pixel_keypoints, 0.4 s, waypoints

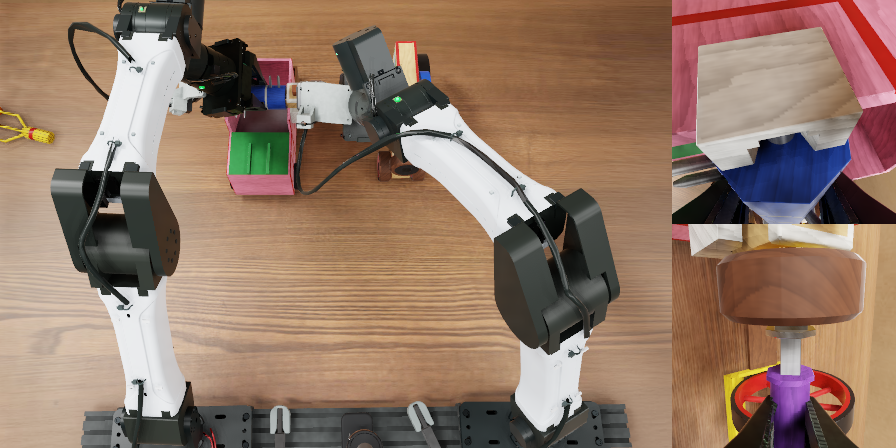R 24 -192 869, -21 -30 93, 2 -95 -30, 15. L -116 -195 870, 51 11 85, 1 -99 13, 34. Camera 905, -1 -32 -95

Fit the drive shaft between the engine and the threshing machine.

R538324500516338504518285497 L370269500425300498424319502
